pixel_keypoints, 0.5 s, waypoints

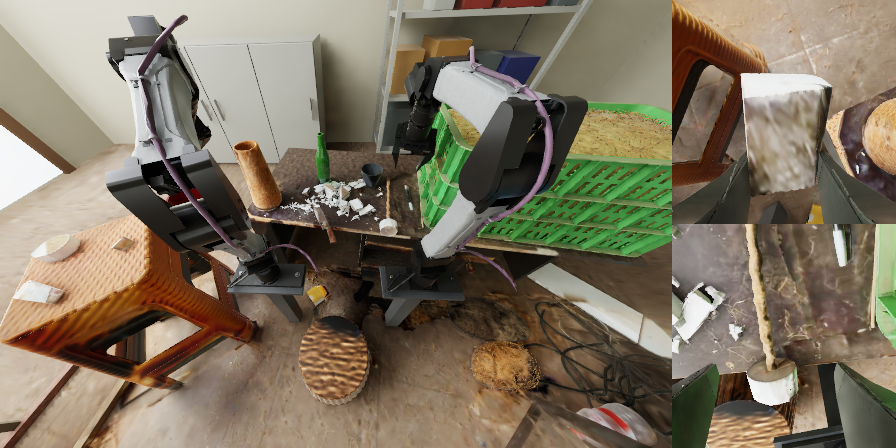R 226 -189 596, 13 31 94, 96 21 -20, 63. L -384 -195 490, -65 12 75, 56 -60 57, 34. Camera 547, -3 -65 -76

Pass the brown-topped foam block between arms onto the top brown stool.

R583371494559409499588414493 L311416464312450423295468416
